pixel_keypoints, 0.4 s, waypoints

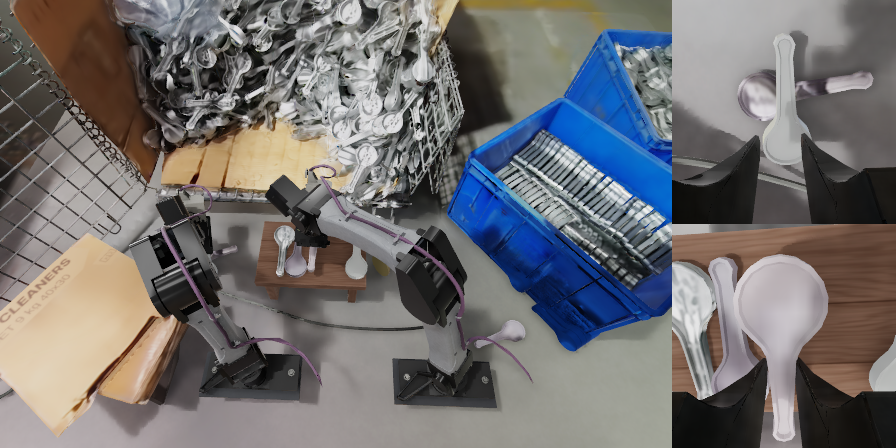R -56 44 896, 1 9 100, 100 10 -2, 20. L -381 67 1012, -21 -1 98, 97 -10 20, 31. Camera 1006, 0 -51 -86

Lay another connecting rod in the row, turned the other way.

R472524506472525505480526506 L358541500373534499358537501
